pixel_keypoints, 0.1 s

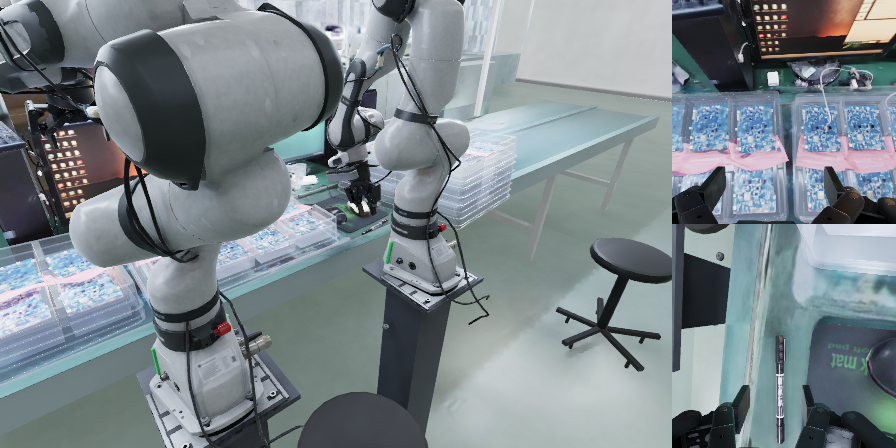R 106 -40 1292, 24 94 26, -70 -2 71, 51. L -523 -168 795, -31 57 76, 79 -28 54, 89. Camera 647, 1 -88 -48

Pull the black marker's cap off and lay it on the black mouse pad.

R524432500539483503526483497 L237307500280373502216386498
